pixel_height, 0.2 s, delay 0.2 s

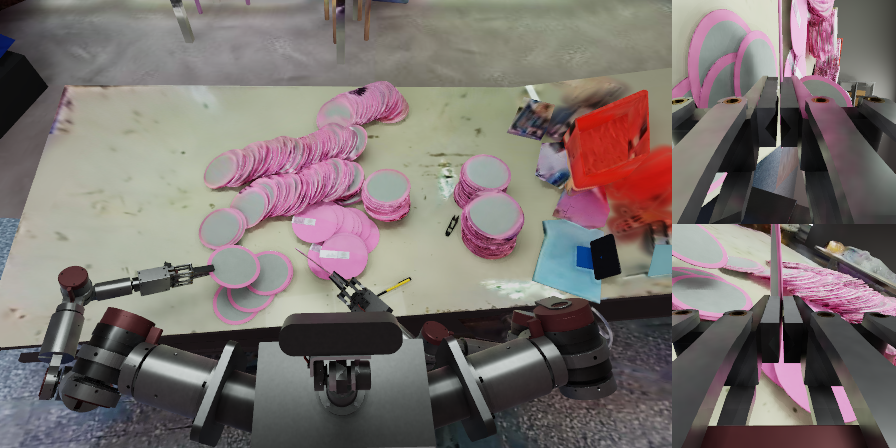R -20 1130 500, -64 23 73, 66 -32 68, 2. L -418 1153 539, 86 35 37, 32 -94 14, 2. Camera 1267, -1 85 52, 100 2 0

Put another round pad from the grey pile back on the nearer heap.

R348275133542493447498 L209270114500500500498
